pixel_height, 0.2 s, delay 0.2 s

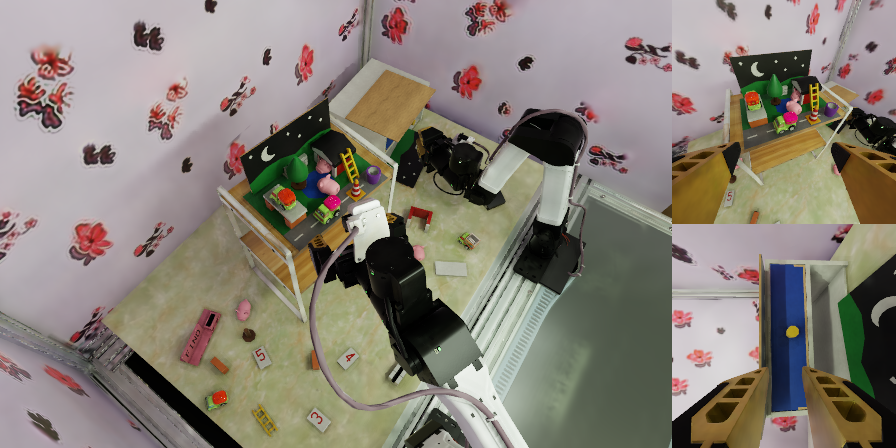R 235 902 829, -46 6 89, 5 100 -4, 32. L 21 598 349, -36 34 87, 92 -1 38, 93. Camera 1024, 0 86 52, 100 0 0

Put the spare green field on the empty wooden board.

R422133138504499507499 L349231426500500500500
